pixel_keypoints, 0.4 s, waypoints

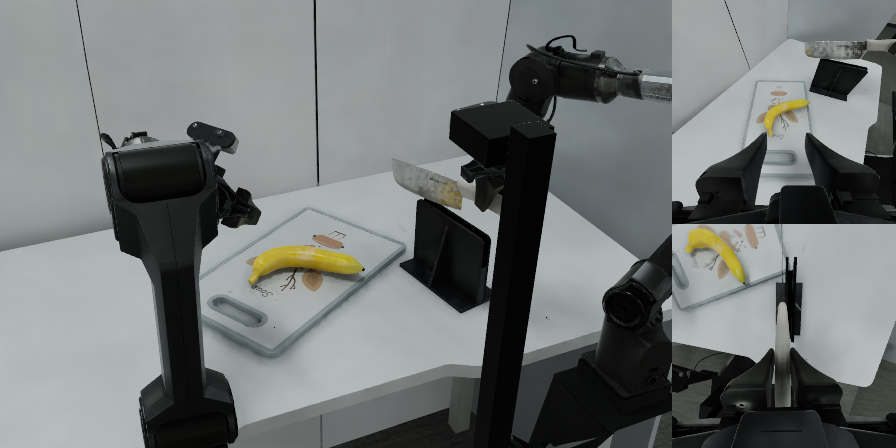R 222 -35 1215, -17 73 66, 82 -27 51, 18. L -137 -20 1190, 45 24 86, 81 31 -50, 49. Camera 800, 0 -85 -52

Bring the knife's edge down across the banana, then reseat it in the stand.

R686360491656460498667455490 L354444500423491499386468501
